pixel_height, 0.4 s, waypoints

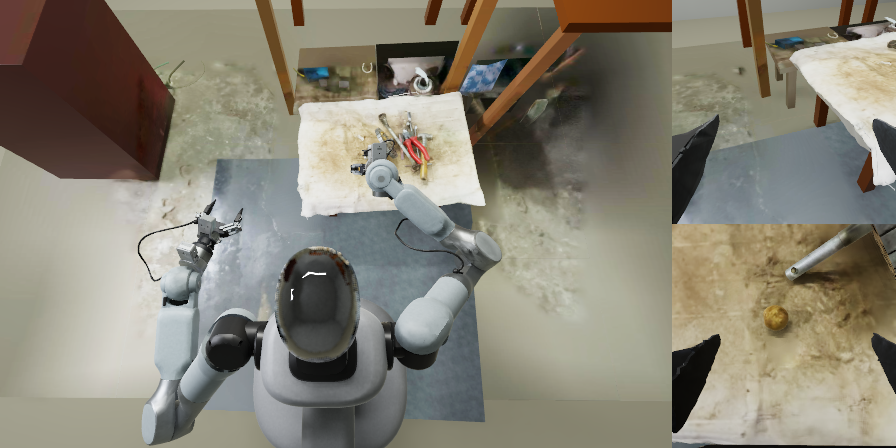R 112 1153 629, -4 83 56, 100 2 3, 92. L -358 1053 437, 27 28 92, 96 2 -29, 92. Camera 1269, -1 94 33, 100 1 0

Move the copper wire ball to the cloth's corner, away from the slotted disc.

R363161098489504498500
